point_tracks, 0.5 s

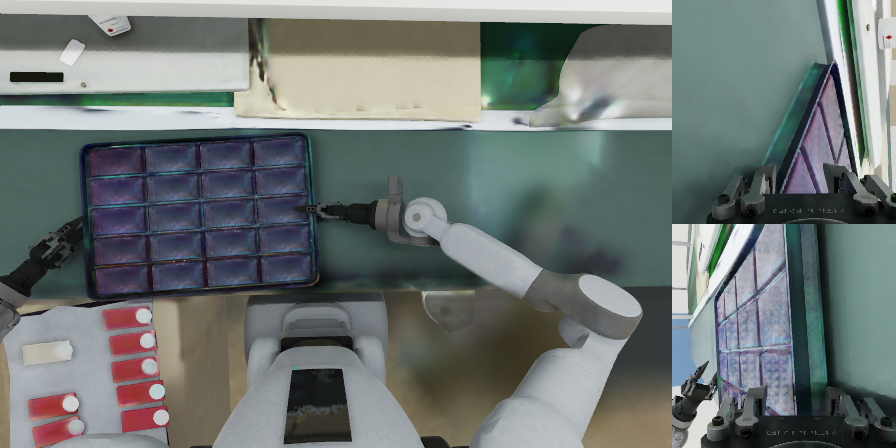R -81 -36 921, -94 -8 33, 33 6 94, 47. L -597 -2 884, 47 -75 47, 28 -37 -88, 42. Camera 950, 5 -3 -100
0: (349.8, 212.9, 0.881)
1: (297.3, 207.9, 0.889)
2: (308.5, 210.6, 0.953)
10: (39.1, 264.0, 0.828)
11: (77.7, 218.2, 0.857)
12: (86.0, 228.1, 0.911)

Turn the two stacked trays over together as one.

0: (346.4, 213.5, 0.887)
1: (296.4, 209.1, 0.900)
2: (299.3, 209.5, 0.923)
10: (39.0, 264.0, 0.828)
11: (77.8, 218.3, 0.857)
12: (86.0, 228.2, 0.911)
